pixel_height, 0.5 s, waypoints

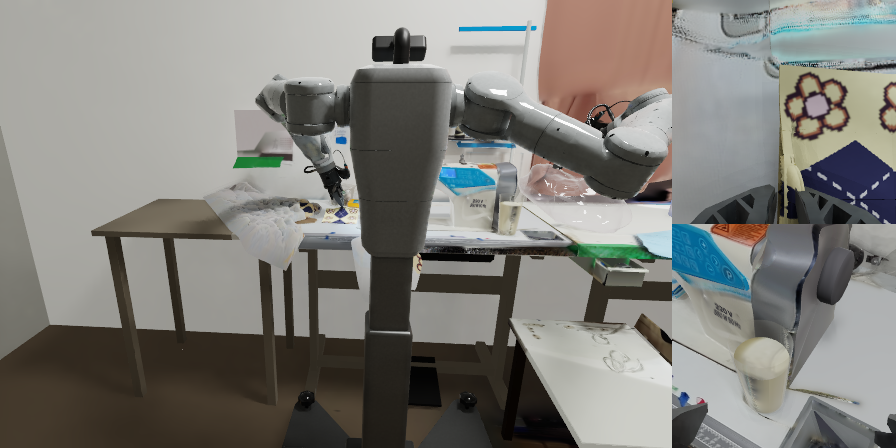R 678 186 1149, -32 59 74, 92 -1 40, 79. L 23 399 1496, 37 92 11, -13 17 -98, 8. Camera 439, 0 30 95, 100 0 0

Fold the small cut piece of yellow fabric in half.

L342210021500500500492
